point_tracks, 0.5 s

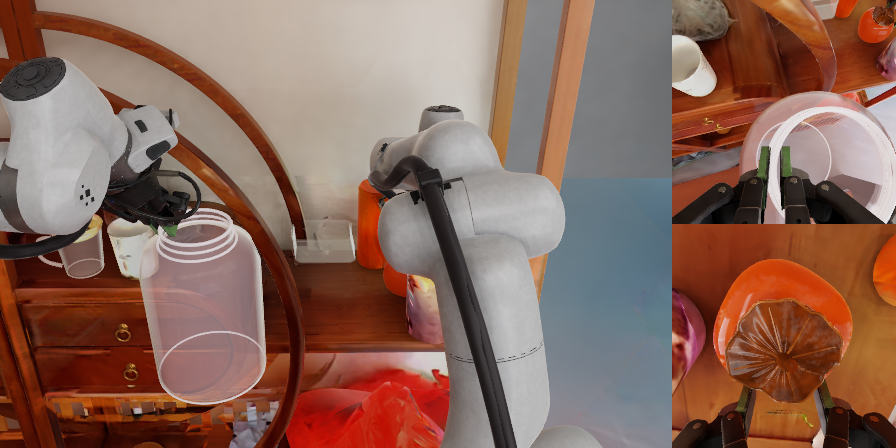R 201 84 1386, 0 88 48, -20 -47 86, 50. L -250 3 962, 16 44 88, 98 6 -21, 8. Camera 802, 0 -88 -48
0: (434.9, 213.7, 1.328)
1: (436.5, 272.6, 1.356)
2: (425.8, 255.4, 1.416)
10: (129.7, 185.3, 0.857)
11: (174.3, 226.3, 0.960)
12: (156.9, 225.1, 0.965)

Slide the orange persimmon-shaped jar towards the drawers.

0: (398.7, 217.9, 1.314)
1: (400.0, 277.5, 1.342)
2: (388.4, 259.9, 1.401)
10: (129.7, 185.3, 0.857)
11: (171.9, 226.2, 0.960)
12: (159.3, 225.3, 0.965)
